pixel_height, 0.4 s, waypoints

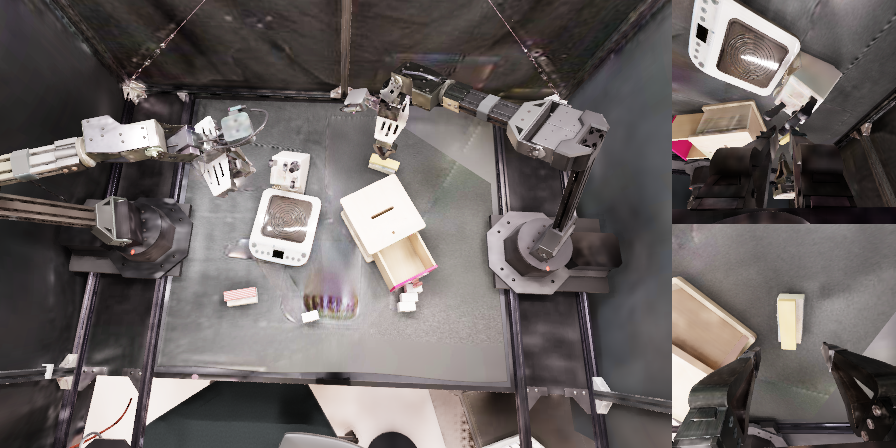R 128 905 469, -6 98 -19, 33 20 92, 61. L -178 759 346, 48 86 16, -30 -1 95, 8. Camera 996, 0 96 28, 100 0 0

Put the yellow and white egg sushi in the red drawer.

R386151072497499500501 L249167238500500500499
